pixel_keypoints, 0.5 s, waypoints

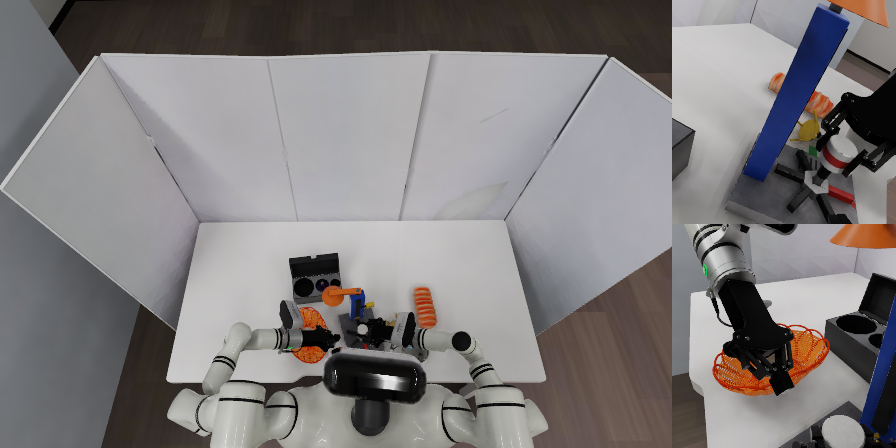R 86 333 1233, -79 5 61, 33 -81 49, 32. L 2 355 1231, 83 14 54, 40 53 -75, 0. Camera 1311, -2 -52 -85

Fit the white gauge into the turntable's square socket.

R561666505526668507529650503
